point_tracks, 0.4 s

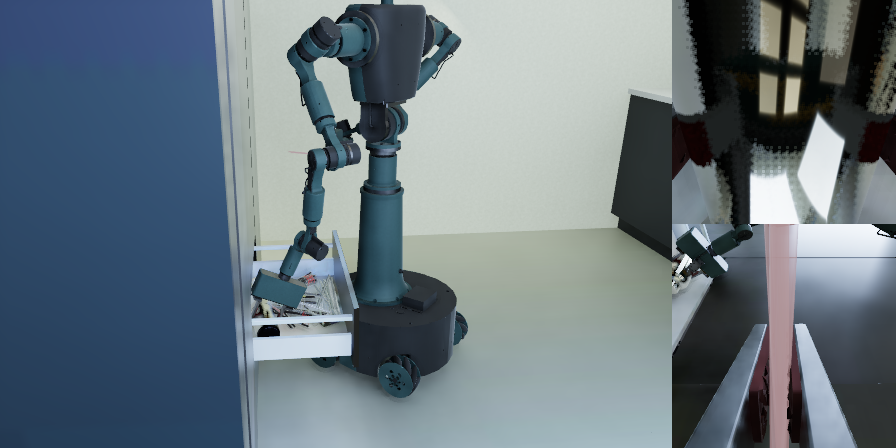R -42 -257 2234, -33 32 -89, 1 -94 -35, 5. L -219 291 1828, -42 88 21, 87 33 37, 71. Base. Camera 943, 0 -94 -34
0: (335.3, 149.2, 2.340)
1: (324.9, 159.2, 2.238)
2: (324.9, 152.7, 2.229)
10: (280.7, 284.5, 1.803)
11: (278.4, 321.9, 1.845)
12: (251.6, 314.0, 1.811)
base: (0.000, 0.000, 0.000)

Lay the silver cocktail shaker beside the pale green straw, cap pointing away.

0: (335.3, 149.2, 2.340)
1: (324.9, 158.9, 2.238)
2: (324.9, 153.1, 2.230)
10: (286.0, 270.8, 1.796)
11: (278.0, 305.9, 1.836)
12: (263.1, 302.2, 1.814)
base: (0.000, 0.000, -0.001)
